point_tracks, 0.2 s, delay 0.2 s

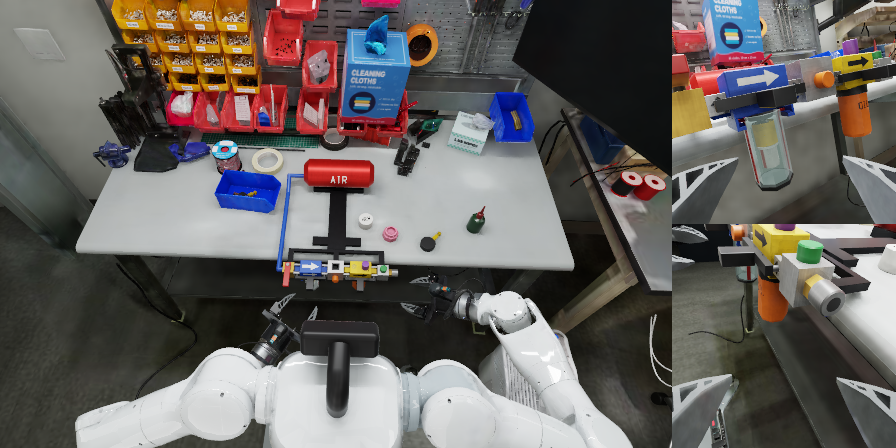R 211 202 1153, -75 -5 66, 45 -78 45, 67. L -92 228 1160, 53 -72 44, 83 54 -12, 70. Camera 1061, 1 -56 -83
0: (447.7, 301.1, 1.074)
1: (403.3, 306.6, 1.133)
2: (414.3, 281.0, 1.172)
10: (280.0, 337.0, 1.107)
11: (317.2, 310.8, 1.154)
12: (291.9, 293.5, 1.165)

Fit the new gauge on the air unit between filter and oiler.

0: (459.1, 274.2, 1.064)
1: (417.9, 288.2, 1.133)
2: (425.6, 261.6, 1.172)
10: (277.1, 336.4, 1.058)
11: (315.8, 312.4, 1.108)
12: (300.4, 295.8, 1.104)
